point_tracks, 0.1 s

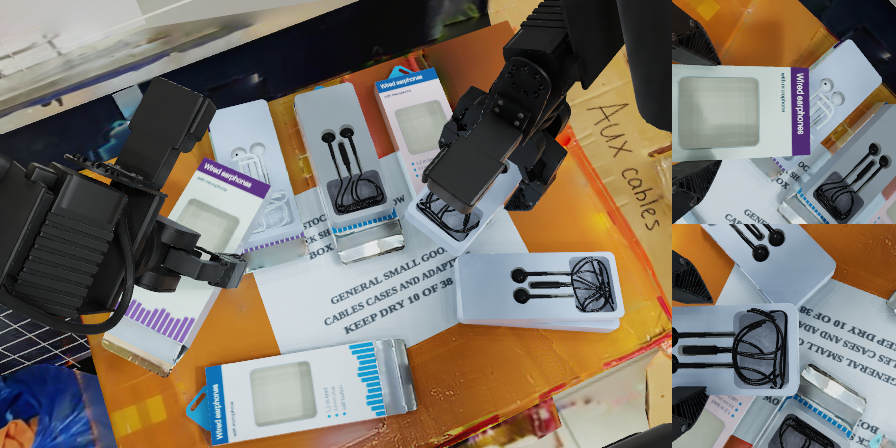R 158 -51 686, 0 36 93, -76 -61 23, 72. L -140 25 634, 13 7 99, 90 41 -15, 80. Camera 698, 0 -35 -94
0: (507.7, 121.2, 0.574)
1: (514.0, 202.3, 0.675)
2: (446.2, 152.9, 0.697)
10: (146.5, 244.0, 0.516)
11: (240.9, 269.5, 0.627)
12: (155.6, 228.6, 0.642)

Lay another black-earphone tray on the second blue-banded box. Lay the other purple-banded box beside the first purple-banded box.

0: (495.3, 106.7, 0.584)
1: (490.3, 175.2, 0.691)
2: (449.3, 153.5, 0.701)
10: (137.9, 225.2, 0.529)
11: (211.6, 239.7, 0.646)
12: (158.2, 223.6, 0.652)
